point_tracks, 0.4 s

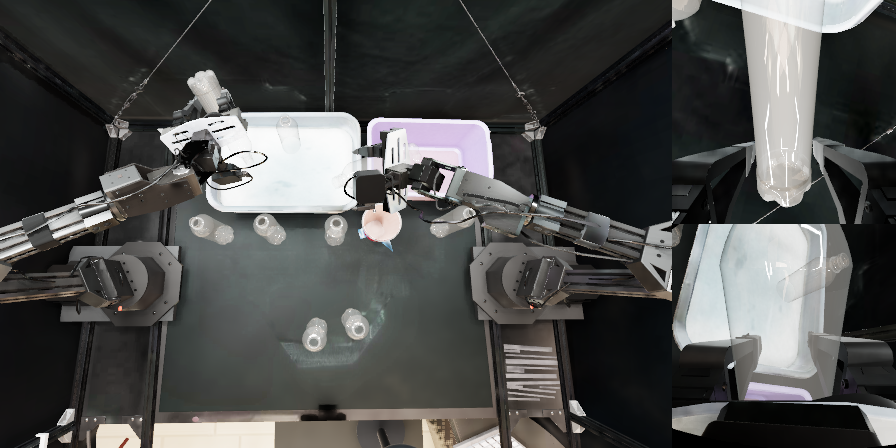R 46 -123 646, -64 -28 71, -10 -89 -44, 37. L -241 -244 624, -5 -79 62, -97 19 17, 50. Camera 857, 3 -18 -98
0: (406.8, 173.0, 0.560)
1: (359.9, 176.3, 0.658)
2: (358.0, 148.7, 0.633)
10: (198.2, 136.0, 0.550)
11: (195.4, 102.4, 0.630)
12: (228.0, 92.9, 0.618)

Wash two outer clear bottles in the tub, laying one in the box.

0: (422.7, 212.3, 0.596)
1: (361.0, 209.0, 0.648)
2: (368.1, 188.1, 0.653)
10: (198.1, 135.9, 0.550)
11: (201.1, 100.6, 0.627)
12: (222.0, 94.5, 0.620)
